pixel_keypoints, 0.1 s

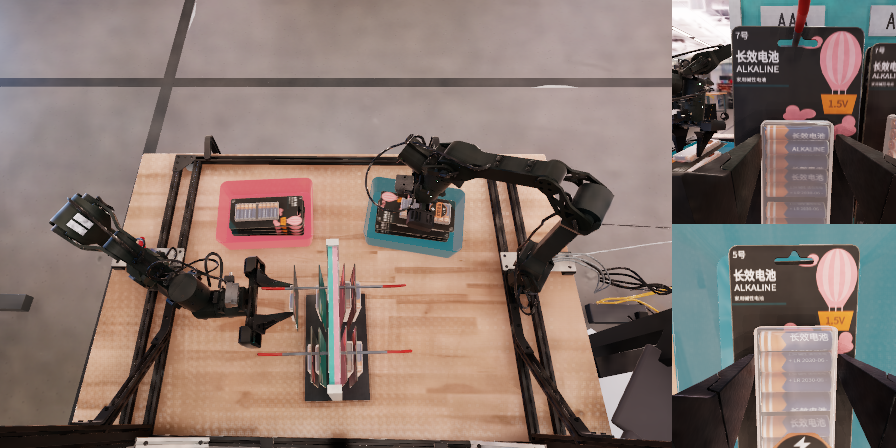R 198 -43 1050, -21 37 90, 17 -89 41, 56. L -96 151 815, 98 -9 -15, 2 91 -42, 50. Camera 1026, -1 -42 -91

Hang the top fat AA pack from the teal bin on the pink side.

R597441494575481503577464487 L400618503456623512456602491
